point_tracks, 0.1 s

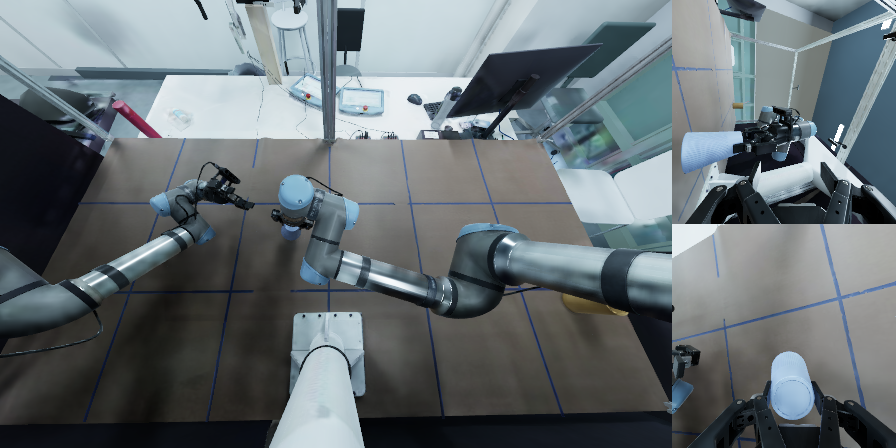R -165 4 709, -25 25 93, 95 25 18, 62. L -314 -86 641, 88 19 -43, -32 -44 -84, 87. Camera 818, 1 -35 -94
0: (293.5, 215.6, 0.597)
1: (281.4, 222.2, 0.701)
2: (303.0, 227.7, 0.716)
10: (222.4, 194.5, 0.693)
11: (231.8, 189.3, 0.596)
12: (254.9, 206.8, 0.687)

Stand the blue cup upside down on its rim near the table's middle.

0: (288.3, 215.5, 0.615)
1: (286.6, 225.2, 0.727)
2: (297.3, 227.5, 0.729)
10: (220.6, 193.8, 0.694)
11: (229.8, 188.5, 0.597)
12: (253.1, 206.1, 0.687)
